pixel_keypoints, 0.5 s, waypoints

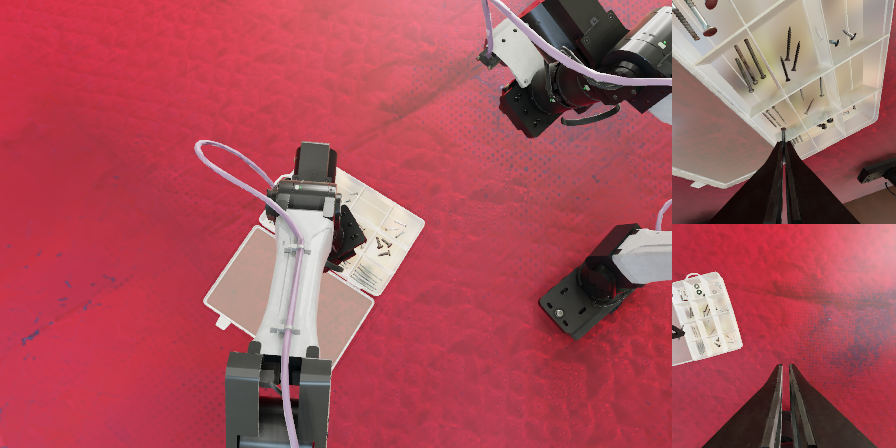R 235 -161 756, -22 -2 97, 74 -66 15, 7. L 5 47 884, 23 29 93, 86 -51 -6, 2. Camera 923, 0 -29 -96

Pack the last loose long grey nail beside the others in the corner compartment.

R727294500667330500678315499 L537554503543556511537569508
